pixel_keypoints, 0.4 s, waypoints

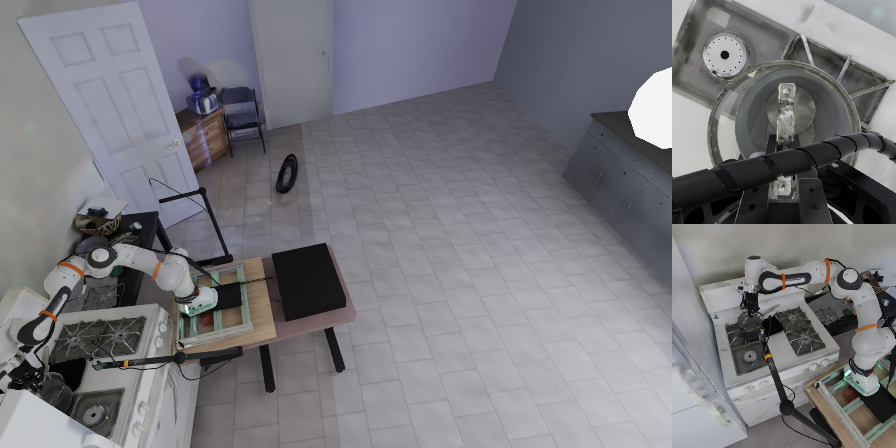R -1287 707 1521, 13 84 53, -83 38 -39, 16. Camera 1767, 0 -71 -70

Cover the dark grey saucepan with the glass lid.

R183725495202749493197751497
